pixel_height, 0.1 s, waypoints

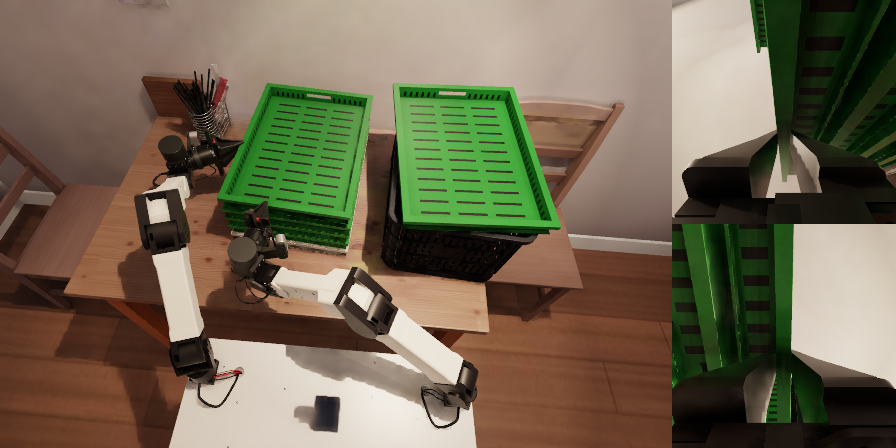R -169 798 567, 16 0 99, -1 -100 0, 11. L -260 801 786, 90 -1 44, 2 100 -1, 11. Camera 1004, 1 84 54, 100 -2 0

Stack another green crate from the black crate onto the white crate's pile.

R266210194501499501489 L242147194501500502489
